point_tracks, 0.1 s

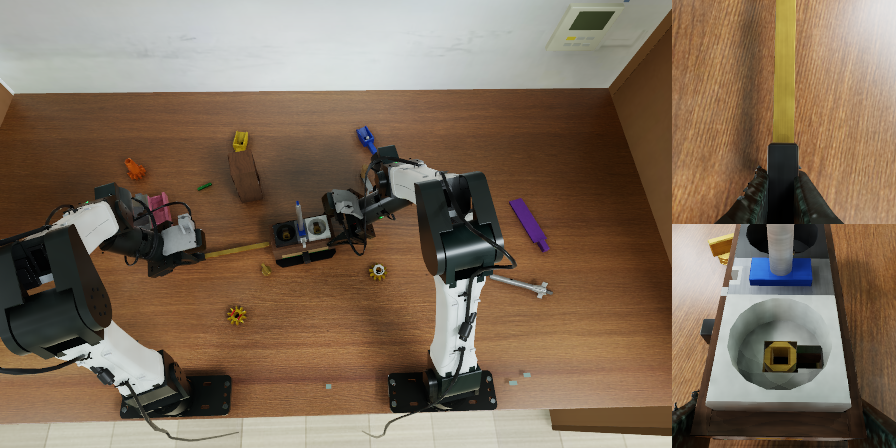R -14 11 919, -81 40 43, -22 -88 42, 64. L -307 72 893, 50 27 82, 21 88 -42, 14. Camera 878, 2 -43 -90
0: (375.9, 206.3, 0.866)
1: (333.8, 246.3, 0.901)
2: (325.8, 212.5, 0.936)
10: (143.6, 244.5, 0.794)
11: (193.6, 264.7, 0.886)
12: (192.5, 250.2, 0.900)

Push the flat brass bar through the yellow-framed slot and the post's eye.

0: (375.9, 206.2, 0.866)
1: (331.8, 237.7, 0.910)
2: (327.7, 220.4, 0.927)
10: (142.9, 244.1, 0.791)
11: (192.9, 261.1, 0.886)
12: (192.2, 252.5, 0.894)
